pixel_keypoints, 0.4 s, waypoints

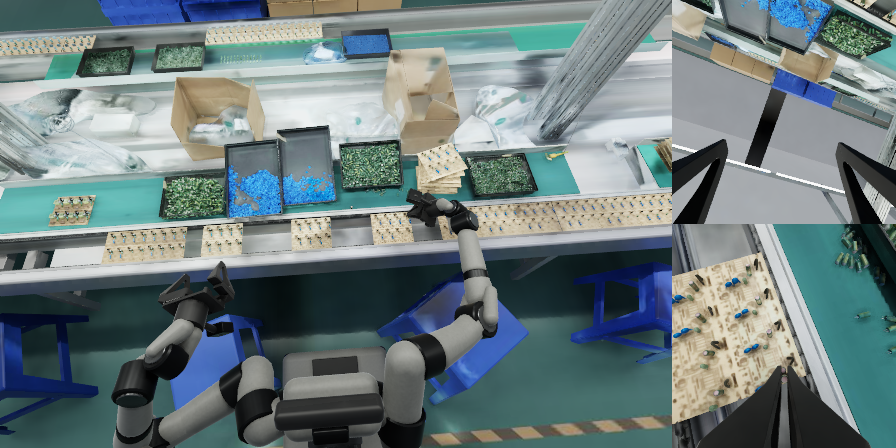R 260 -33 1206, -60 16 78, 27 -88 39, 5. L -286 106 744, -6 -66 75, -92 33 21, 90. Camera 1090, -2 -43 -90

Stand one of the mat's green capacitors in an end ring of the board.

R602476500573493497574478502 L355645500349583499389563501
